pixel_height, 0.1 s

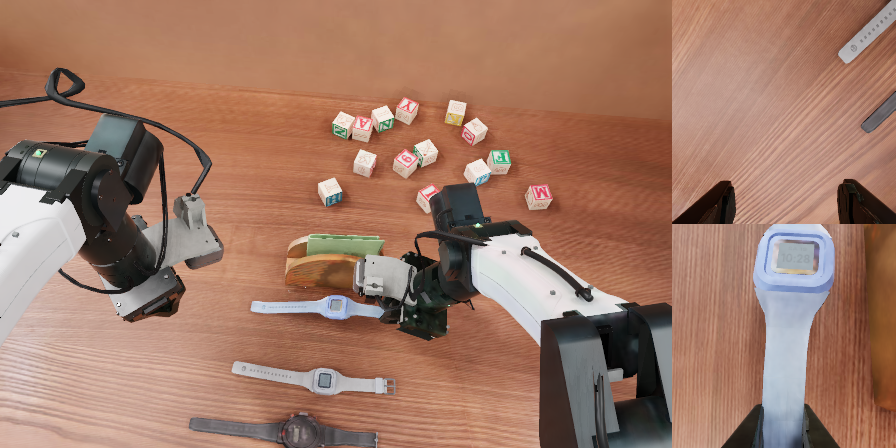R 89 761 298, -49 87 4, 9 0 100, 16. L -195 631 266, 9 100 2, 54 -3 -84, 43. Camera 805, 2 87 50, 100 -2 0

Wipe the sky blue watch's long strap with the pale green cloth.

R391316022497503474484 L159295174500500500499
